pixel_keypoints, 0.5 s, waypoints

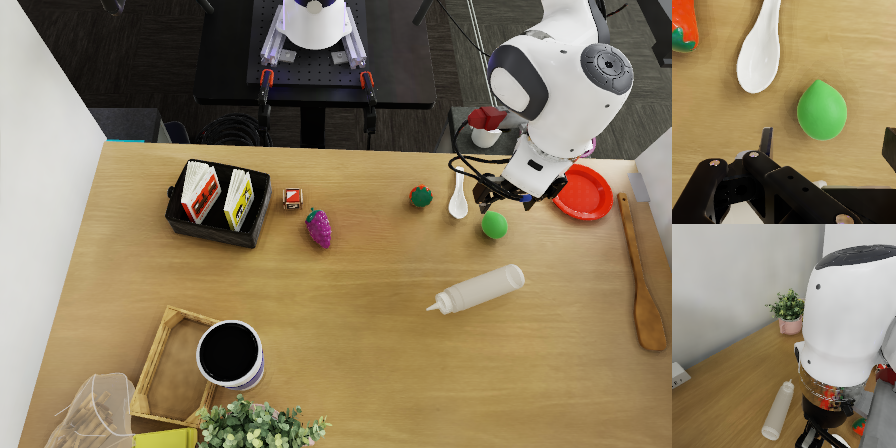R 312 -31 854, -4 46 89, 100 -6 7, 81. Camera 828, 5 -44 -90

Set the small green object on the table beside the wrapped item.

R684451563637505552682492558
